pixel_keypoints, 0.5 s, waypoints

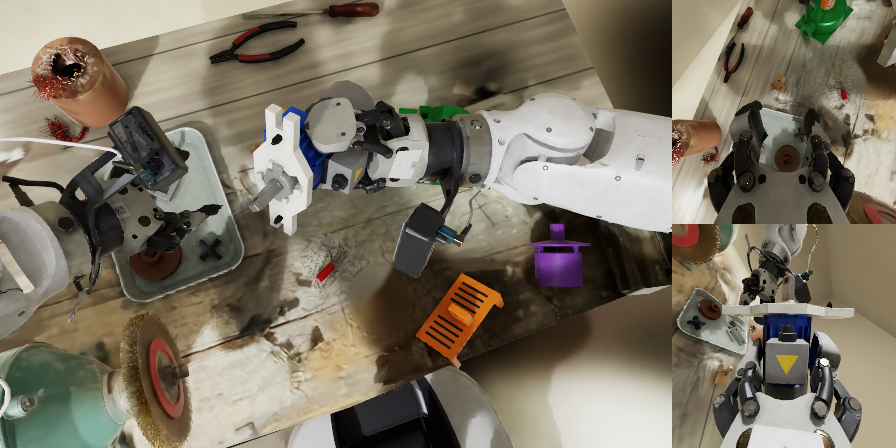R -26 -69 468, -99 5 -13, 8 -57 -82, 65. L -165 -42 547, 55 -37 75, 60 80 -4, 54. Camera 703, 4 -21 -98

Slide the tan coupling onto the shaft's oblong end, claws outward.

R608372511495418473498382538 L362416719419441725409369706
